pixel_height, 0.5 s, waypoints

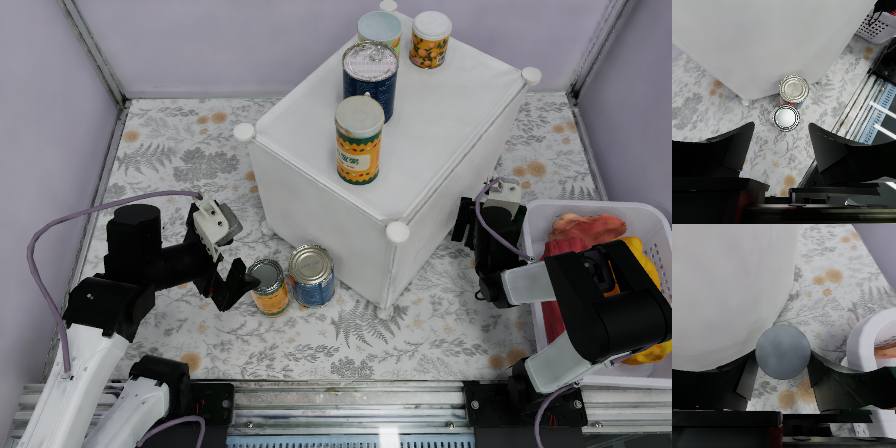R 281 899 531, 17 41 90, 98 0 -19, 68. L -169 735 367, 72 47 51, 57 2 -82, 86. Camera 945, -2 86 51, 100 2 0

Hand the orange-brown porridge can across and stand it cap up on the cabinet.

R488216077493499497459 L238280155498502499500
